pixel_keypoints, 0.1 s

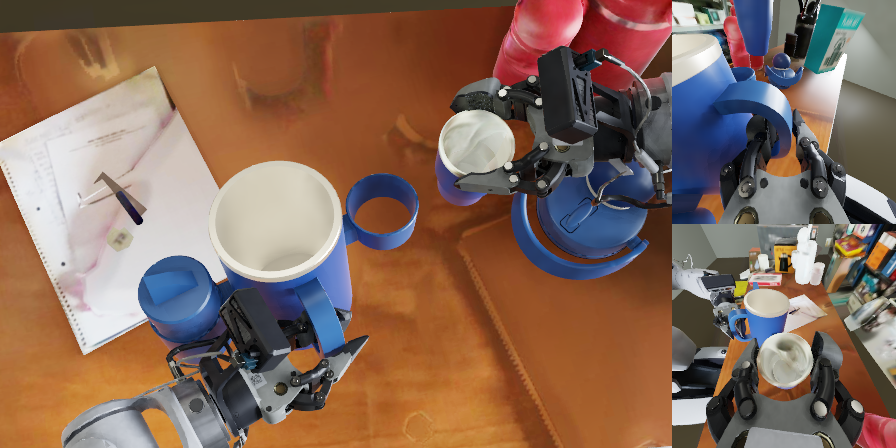R 112 -72 755, -97 9 22, -2 -95 31, 70. L 14 107 819, 85 -45 26, 52 75 -40, 15. Camera 977, 0 -32 -95

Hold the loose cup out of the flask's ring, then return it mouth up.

R761358500625420509621344492 L425772510537694510527668501
